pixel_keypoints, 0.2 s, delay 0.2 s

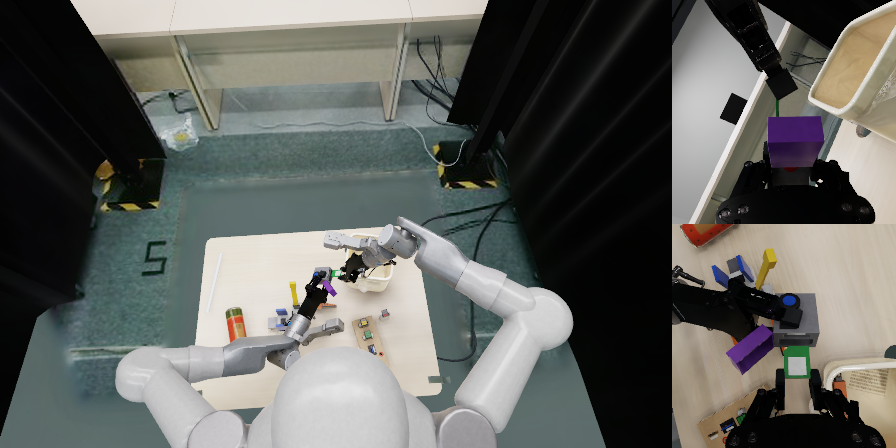R 23 146 1114, -51 40 76, 23 -79 57, 22. L -35 168 1150, 45 -79 41, 46 60 65, 30. Camera 1299, -2 -46 -89

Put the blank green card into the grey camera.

R530555503505577508507569497 L470633500491583492487579509
